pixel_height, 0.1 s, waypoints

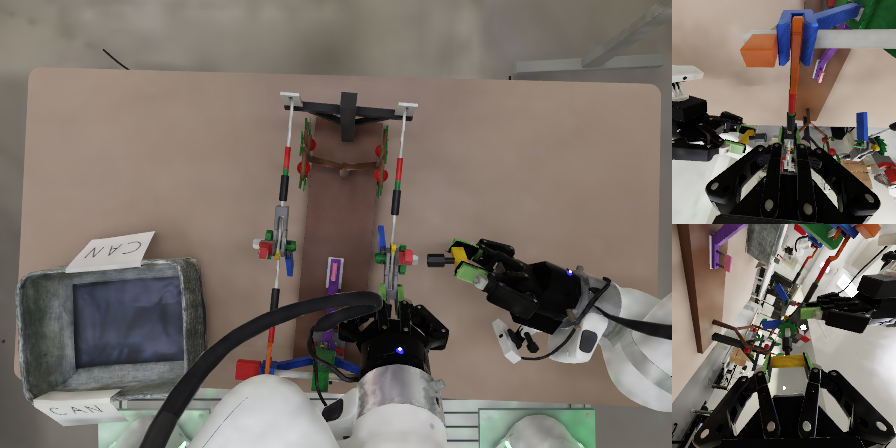R 159 637 -33, -93 -12 33, -7 -85 -52, 56. L 61 622 -83, 5 88 48, -100 0 9, 18. Camera 852, -2 100 2, 100 2 0

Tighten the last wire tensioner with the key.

R460258215499500500460 L389295228500500500513
